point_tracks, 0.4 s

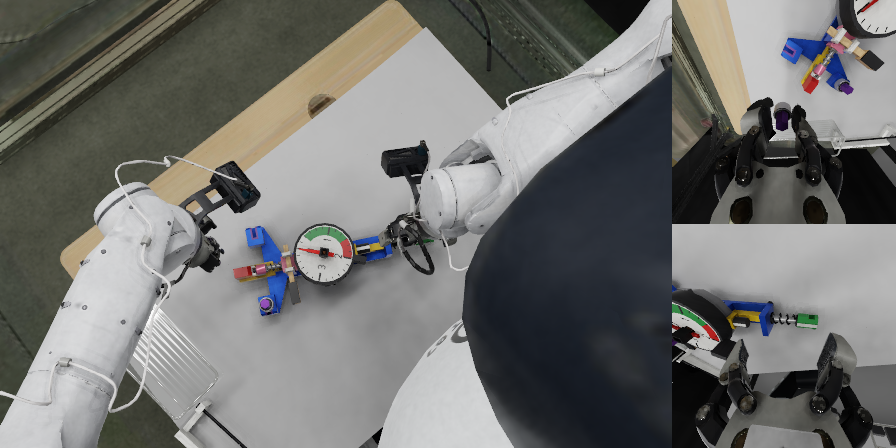R 124 19 1014, -18 21 96, 96 -17 21, 100. L -198 32 953, 10 8 99, 65 75 -13, 24. Camera 1082, 0 -18 -98
0: (435.4, 219.8, 0.899)
1: (376.6, 242.1, 1.002)
2: (445.1, 229.6, 1.027)
10: (180.8, 239.9, 0.834)
11: (216.8, 255.2, 0.950)
12: (199.2, 233.8, 0.956)

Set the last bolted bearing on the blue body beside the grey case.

0: (435.5, 219.8, 0.899)
1: (376.7, 242.2, 1.002)
2: (445.1, 229.5, 1.027)
10: (213.0, 213.9, 0.870)
11: (239.4, 226.4, 0.987)
12: (231.6, 217.0, 0.990)
